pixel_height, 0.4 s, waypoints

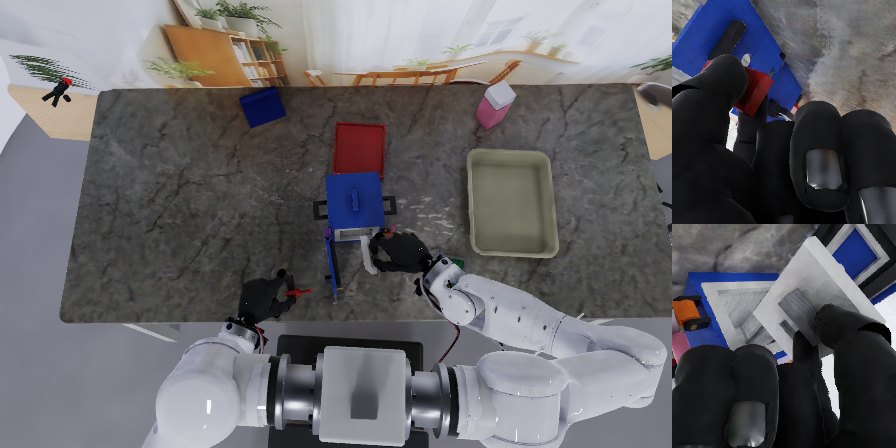R 83 1153 332, -89 45 -11, 10 -3 -99, 8, tips -1 -135 206, 3 -143 192, -25 -123 111, 3 -113 108, 6 -116 93. L -103 1163 248, 92 35 16, -17 -1 99, 7, tips 26 146 191, 31 156 179, -4 137 98, 19 125 96, 23 129 78. Camera 1277, 0 94 34, 100 0 0

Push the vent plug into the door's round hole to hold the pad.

R360264095500496521492t500500500i500500500 L294292114500500500493t500500500i500500500m500500500l500500500
